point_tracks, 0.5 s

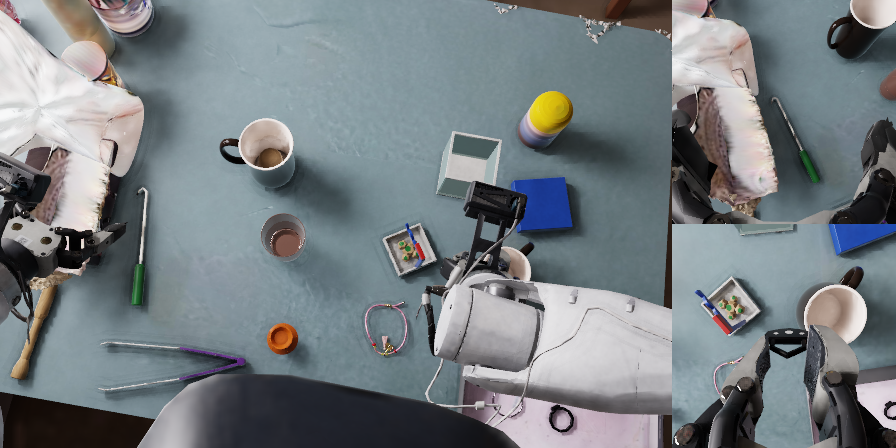R 191 51 903, 15 -26 96, 96 26 -8, 28. L -326 -26 847, 34 -58 74, 91 40 -10, 120. Camera 1039, 0 -23 -97
0: (483.0, 293.0, 0.788)
1: (460.1, 257.0, 0.904)
2: (494.5, 266.2, 0.901)
10: (13.4, 262.1, 0.758)
11: (127.8, 225.8, 0.840)
12: (31.9, 181.8, 0.854)

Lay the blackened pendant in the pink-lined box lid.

0: (526.7, 330.6, 0.792)
1: (505.9, 286.9, 0.906)
2: (534.9, 297.7, 0.903)
